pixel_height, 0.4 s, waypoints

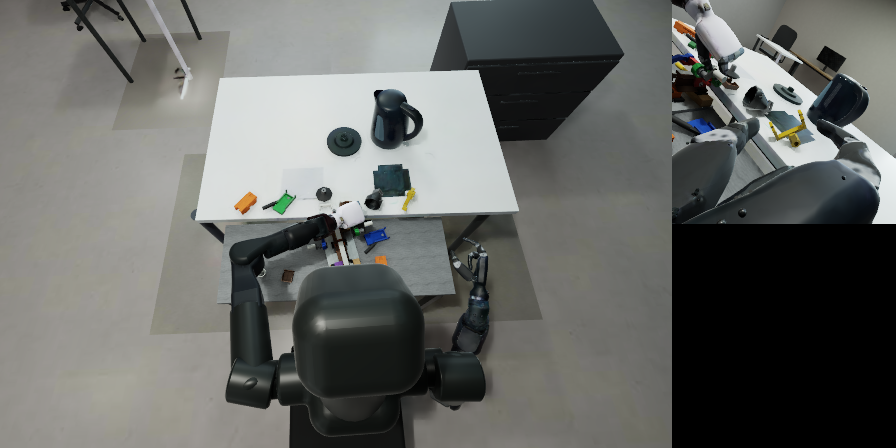R 376 937 324, -67 2 74, 63 -51 59, 47, tips -1 94 169, -4 161 182, -10 98 117, -31 99 119, -48 100 120. L 46 1061 475, -8 92 38, 97 -2 26, 10, tips -7 116 156, -7 154 165, 8 110 110, 33 113 109, 41 114 111. Camera 1092, -1 92 40, 100 2 0

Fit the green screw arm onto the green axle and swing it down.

R459247156500500500504t500501500i500500500 L352221032501500500490t500499500i500500500
